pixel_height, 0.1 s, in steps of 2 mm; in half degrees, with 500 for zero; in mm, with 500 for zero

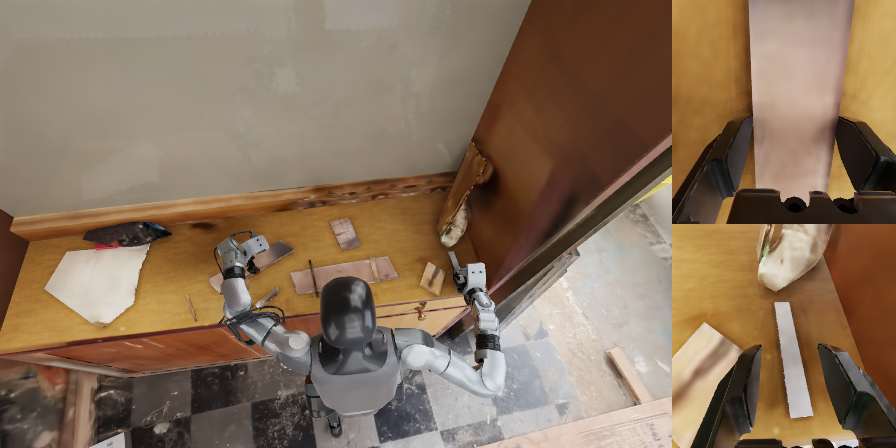R 371 1042 392, -4 53 85, 100 1 4, 41. L -301 1078 437, 17 98 12, 54 1 -84, 60. Camera 1907, -2 88 48, 100 2 0

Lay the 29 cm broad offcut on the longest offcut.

R461272425500500500501 L256261424502502498460
